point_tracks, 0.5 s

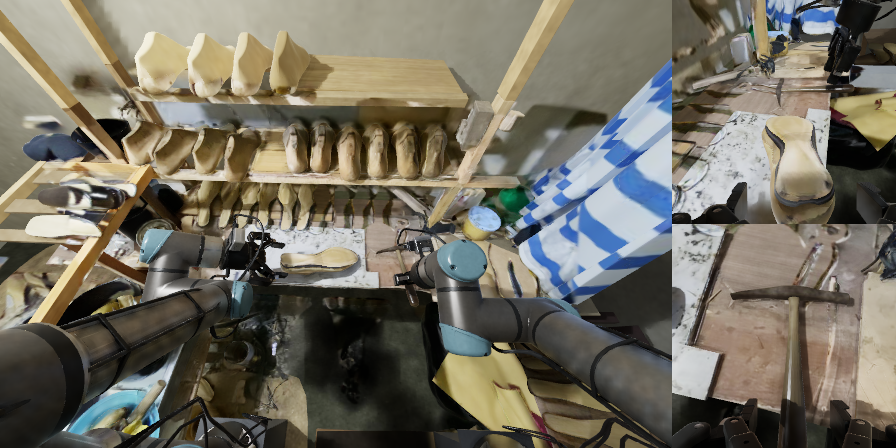R 221 164 729, -1 33 94, 99 -13 6, 63. L -142 103 699, 81 19 56, 19 81 -55, 88. Camera 752, -2 -57 -82
0: (425.7, 274.0, 0.616)
1: (397.6, 281.8, 0.727)
2: (424.9, 277.6, 0.732)
10: (242.2, 255.4, 0.632)
11: (287.1, 278.3, 0.670)
12: (284.1, 244.1, 0.729)

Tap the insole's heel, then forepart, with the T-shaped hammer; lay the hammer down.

0: (434.7, 282.2, 0.571)
1: (403.4, 289.2, 0.681)
2: (432.2, 284.8, 0.686)
10: (227.4, 250.3, 0.598)
11: (275.6, 274.5, 0.636)
12: (273.4, 239.0, 0.695)
